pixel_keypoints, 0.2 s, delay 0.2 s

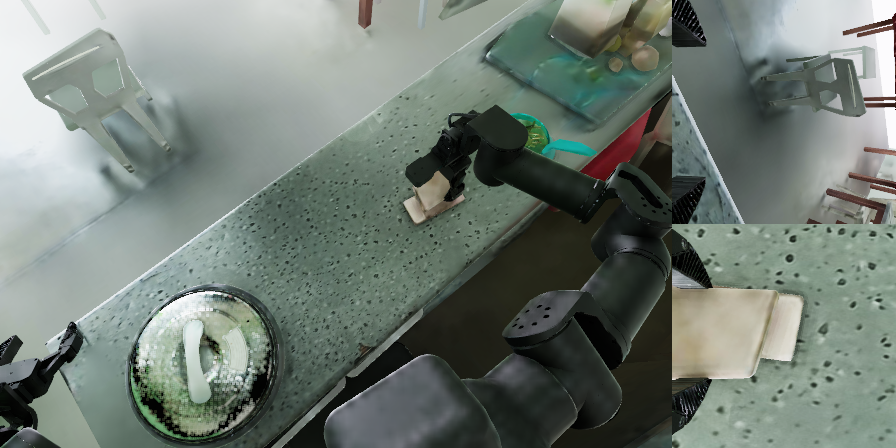R 264 -100 1064, 1 37 93, -59 -75 30, 76. L -595 216 842, -19 -53 83, 97 -22 8, 105. Camera 1010, 0 -37 -93

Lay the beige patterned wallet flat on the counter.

R565424485566470492552447480
